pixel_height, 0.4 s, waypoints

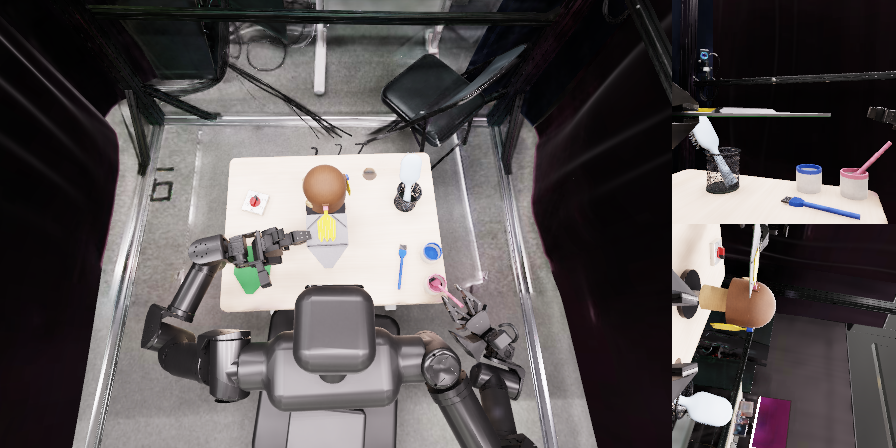R 353 1070 163, -63 -16 76, 78 -17 61, 41. L -77 1069 341, 98 0 22, 0 100 0, 2. Camera 1270, 1 94 33, 100 -1 0

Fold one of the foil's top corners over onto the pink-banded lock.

R424278218501478453459 L308236201500500500498
